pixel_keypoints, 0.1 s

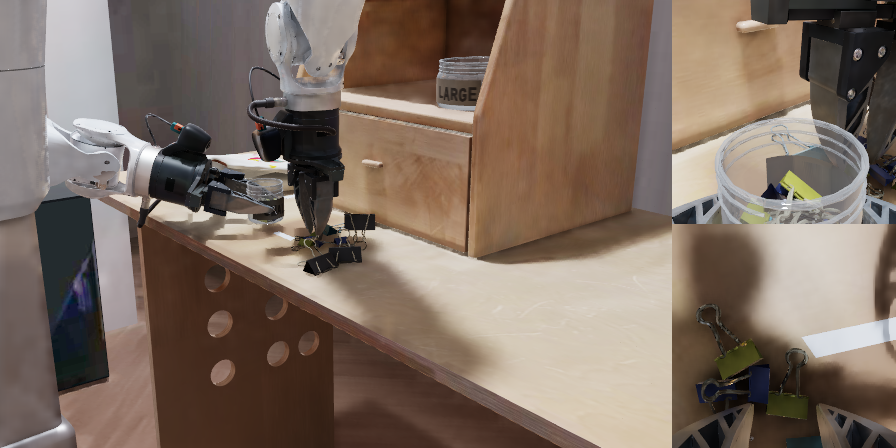R -28 7 1034, 1 95 31, -45 -28 85, 28. L -101 -27 1075, 96 26 -1, -9 29 -95, 50. Camera 323, -1 -96 -29

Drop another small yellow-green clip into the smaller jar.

R478379500485513507474503494 L349439500428476519431467482
